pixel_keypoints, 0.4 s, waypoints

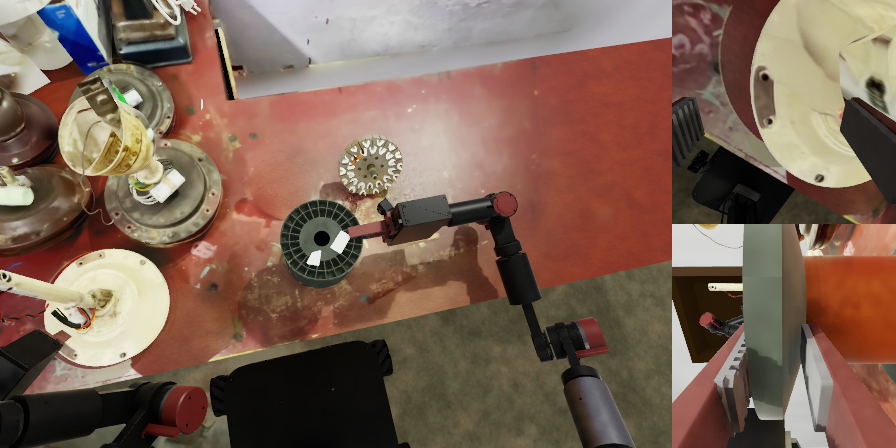R 34 18 745, -97 18 -13, -7 29 95, 20. L -471 214 664, -16 -6 99, 63 -77 5, 70. Camera 852, 9 -29 -95

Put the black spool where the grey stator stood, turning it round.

R568531481505506514504511488 L164747500231664500194729500
